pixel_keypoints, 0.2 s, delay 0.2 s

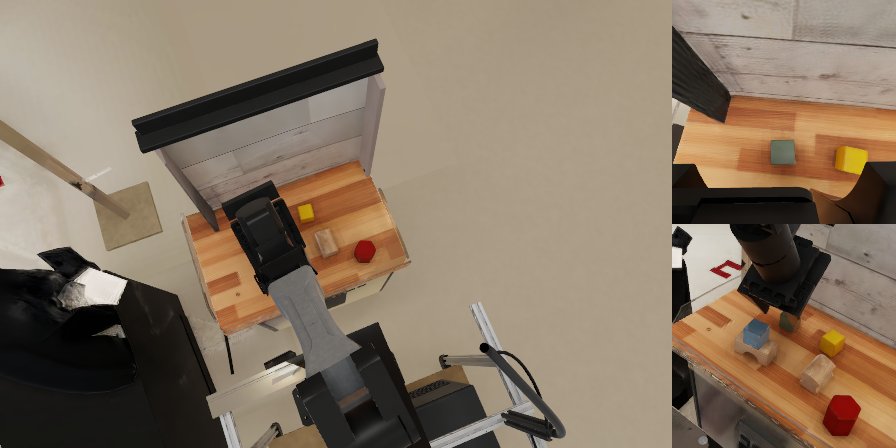R -121 37 943, -27 -30 91, 89 -45 12, 52. Camera 975, 0 -27 -96

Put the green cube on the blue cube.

R448560500420534498450510498
